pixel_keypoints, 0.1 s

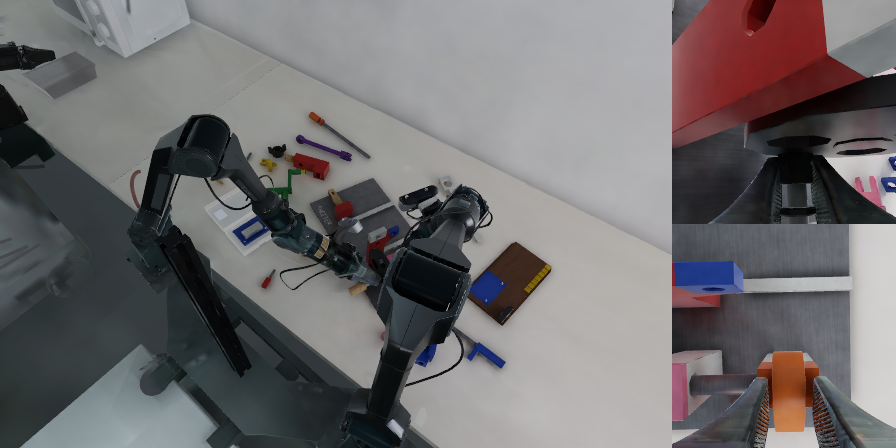R 187 46 960, -14 34 93, 89 -37 27, 25. L 80 119 984, 81 48 34, 34 9 -94, 18. Camera 907, 0 -58 -81

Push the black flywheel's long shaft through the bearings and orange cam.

R606504500576539499595525501 L493542500538580509534577492
